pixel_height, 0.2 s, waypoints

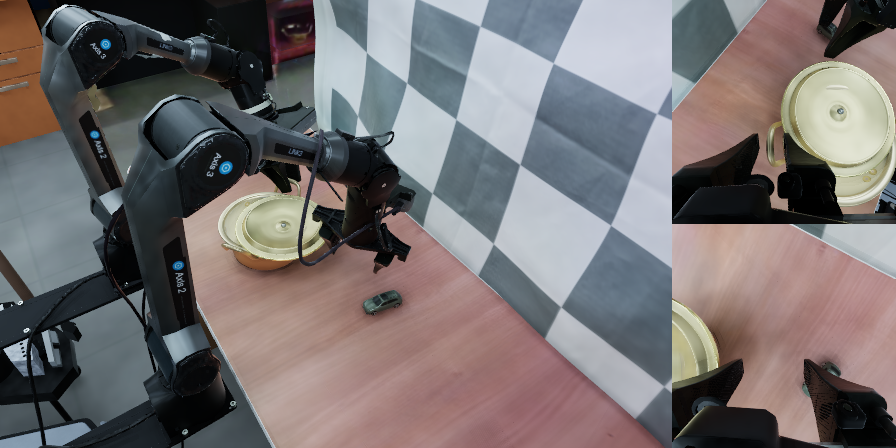R 36 583 566, -4 97 23, 89 14 -44, 75. L -88 556 734, 35 91 -23, -42 -6 -91, 33. Camera 645, 0 67 74, 100 0 0

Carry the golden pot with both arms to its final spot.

R357255062500500500501 L290182090500500500467
